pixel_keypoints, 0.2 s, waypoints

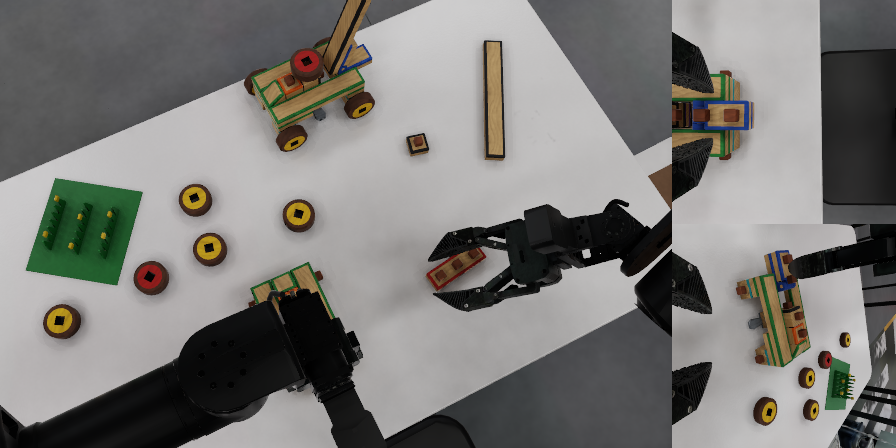R 140 74 912, -81 25 52, -10 -95 30, 47. L -18 196 882, 1 33 95, -91 40 -13, 44. Camera 1004, 0 -31 -95

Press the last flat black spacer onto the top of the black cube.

R681550500602616499596543501 L483696490464728492509695492
